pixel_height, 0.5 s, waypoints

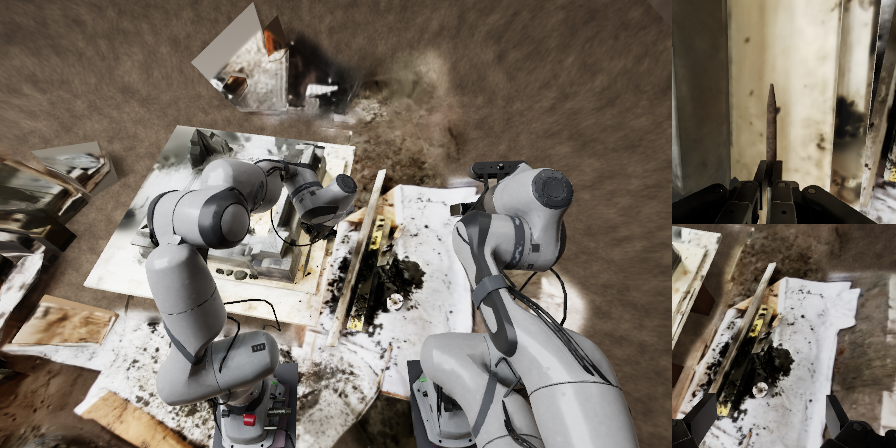R 334 797 534, -2 88 47, 100 0 3, 88. L -105 1145 667, -34 94 5, 93 34 -17, 8. Camera 1192, -2 84 54, 100 2 0

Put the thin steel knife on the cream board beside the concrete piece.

R473213395 L316240030501502496492
